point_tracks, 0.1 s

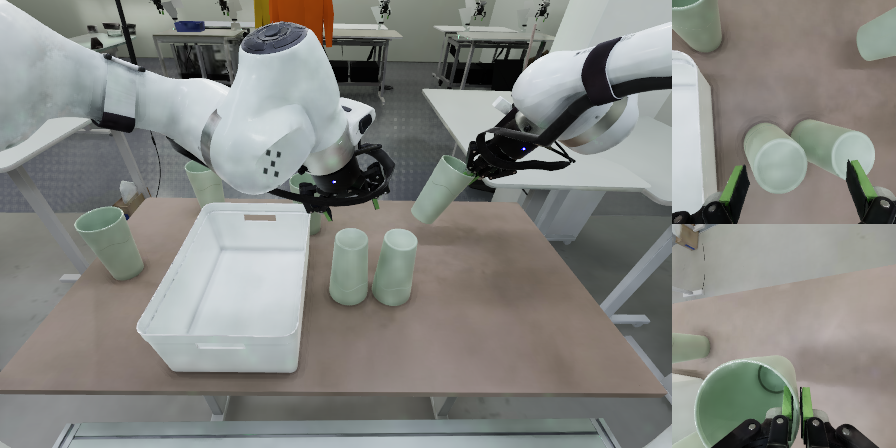R 318 -111 756, -40 45 80, 90 35 26, 6. L 33 -24 602, 28 48 84, 95 -24 -18, 83. Camera 576, 2 -78 -63
0: (510.4, 145.3, 0.660)
1: (463.9, 175.7, 0.752)
2: (472.4, 179.8, 0.759)
10: (335.9, 173.2, 0.502)
11: (379.6, 204.7, 0.593)
12: (327.5, 217.9, 0.612)

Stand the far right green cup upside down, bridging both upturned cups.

0: (515.0, 144.8, 0.642)
1: (462.3, 172.2, 0.728)
2: (468.1, 176.6, 0.735)
10: (323.5, 164.4, 0.499)
11: (378.1, 191.0, 0.579)
12: (328.5, 211.8, 0.609)
